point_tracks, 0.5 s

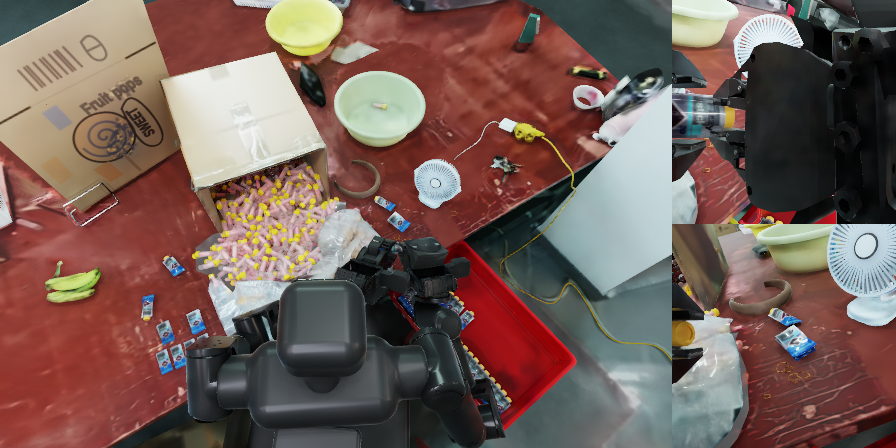R 202 74 1227, -26 -38 89, 1 92 39, 20. L 165 75 1221, 58 -33 74, 2 92 39, 41. Camera 1282, -1 -47 -88
0: (421.5, 267.8, 1.120)
1: (403.9, 242.9, 1.219)
2: (403.3, 254.8, 1.235)
10: (370.5, 265.6, 1.132)
11: (391.2, 258.3, 1.233)
12: (391.9, 239.9, 1.209)

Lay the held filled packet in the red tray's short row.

0: (444.7, 275.1, 1.127)
1: (425.3, 254.0, 1.233)
2: (425.4, 262.3, 1.242)
10: (338.7, 264.7, 1.114)
11: (364.3, 261.7, 1.213)
12: (364.3, 239.6, 1.191)
